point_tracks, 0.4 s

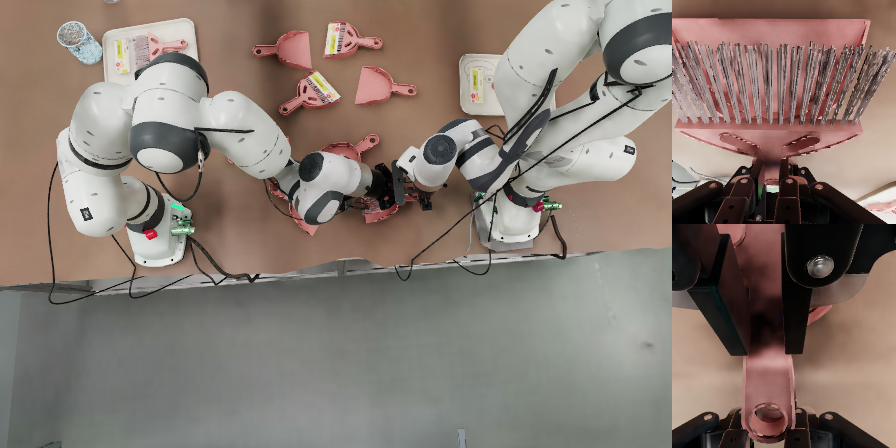R 259 -87 1188, 9 21 97, -9 -97 22, 24. L 179 -96 1126, 68 9 73, -10 -97 21, 18. Camera 1161, -1 -22 -98
0: (426.4, 183.2, 1.071)
1: (422.1, 202.4, 1.183)
2: (420.2, 188.6, 1.193)
10: (372.7, 183.9, 1.038)
11: (397.1, 184.6, 1.130)
12: (398.9, 197.0, 1.122)

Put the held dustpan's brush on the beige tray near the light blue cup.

0: (426.6, 183.6, 1.071)
1: (422.9, 205.8, 1.181)
2: (419.9, 185.9, 1.195)
10: (352.8, 159.8, 1.022)
11: (375.5, 166.7, 1.120)
12: (376.5, 173.2, 1.116)
